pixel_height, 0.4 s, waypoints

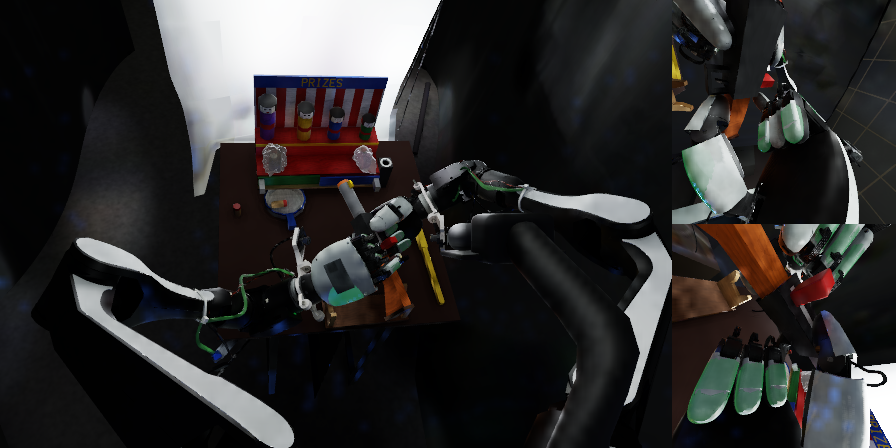R 144 658 418, -85 -51 -12, 50 -86 7, 29, tips 45 99 68, 47 45 73, 21 76 6, 35 73 -11, 48 72 -25. L 176 661 357, 87 48 13, 47 -88 7, 34, tips 31 -101 74, 31 -40 76, 20 -73 13, 36 -71 1, 49 -73 -16. Camera 800, 11 83 55, 99 -13 0

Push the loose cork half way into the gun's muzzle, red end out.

R367232144500500500471t500500500l500500500 L381265144500500500508t500499500i500501500
